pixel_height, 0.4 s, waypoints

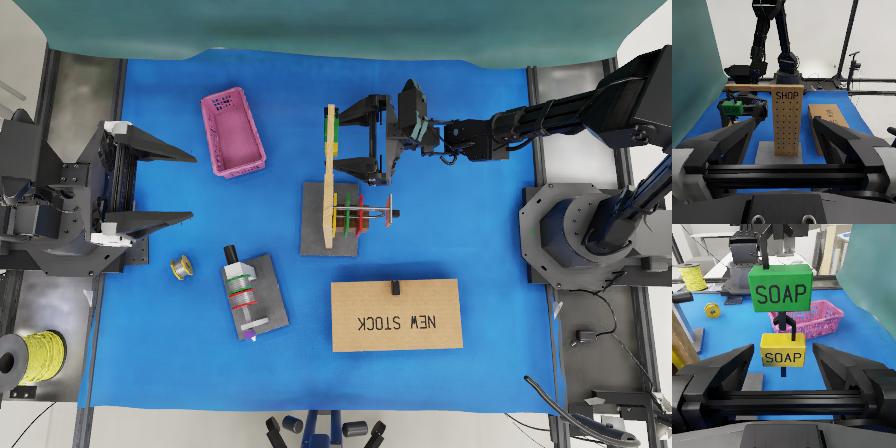R 1 648 268, -99 12 2, 2 1 100, 65. L -190 480 140, 100 6 0, 0 -1 -100, 65. Camera 771, 1 98 19, 100 -1 0

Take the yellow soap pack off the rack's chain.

R333142123500501500492 L181185291
